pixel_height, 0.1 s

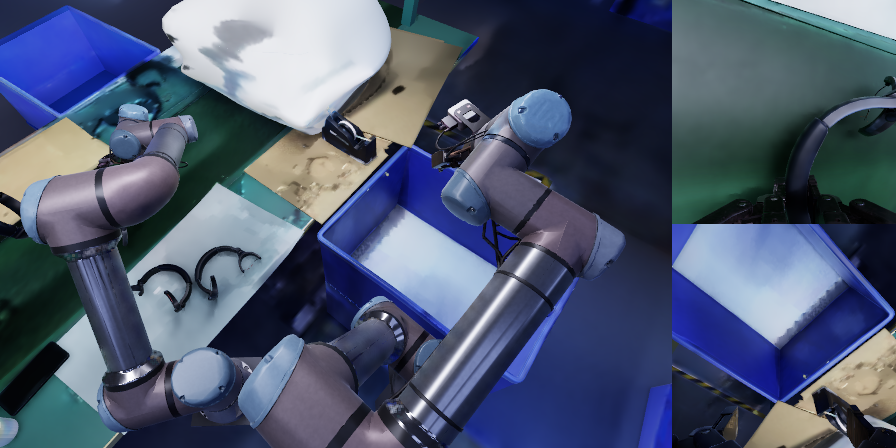R 269 615 527, -1 87 49, -100 1 -3, 87. L -666 1019 713, -28 87 -41, -48 -50 -73, 20. Camera 1048, 0 85 52, 100 0 0

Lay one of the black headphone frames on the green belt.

L138198029506498497480
